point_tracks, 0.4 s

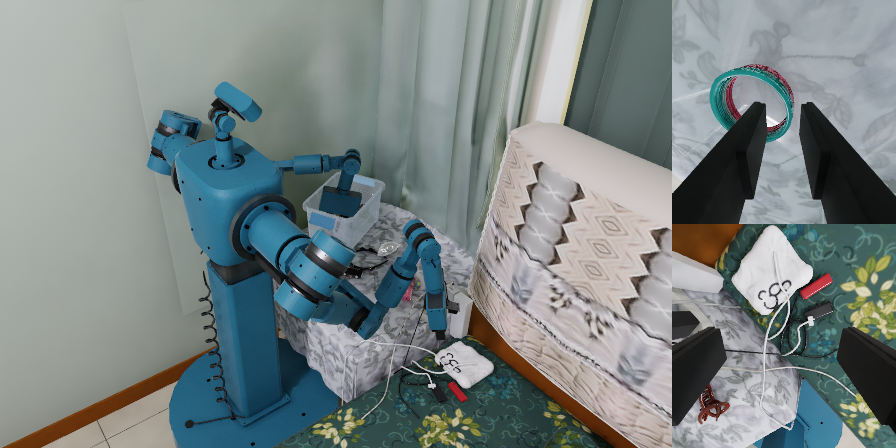R 286 276 1625, 21 72 66, -10 69 -72, 72. L -10 12 2217, -23 83 51, 97 18 13, 21. Camera 1314, 0 -83 -56
0: (436.1, 296.5, 1.545)
1: (439.9, 311.2, 1.658)
2: (440.7, 338.3, 1.592)
10: (340.7, 199.9, 2.157)
11: (338.7, 228.2, 2.220)
12: (328.0, 226.2, 2.214)

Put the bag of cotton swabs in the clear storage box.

0: (436.2, 296.5, 1.545)
1: (439.9, 311.1, 1.658)
2: (440.8, 338.2, 1.592)
10: (344.9, 177.0, 2.083)
11: (344.5, 206.6, 2.150)
12: (331.9, 204.4, 2.146)
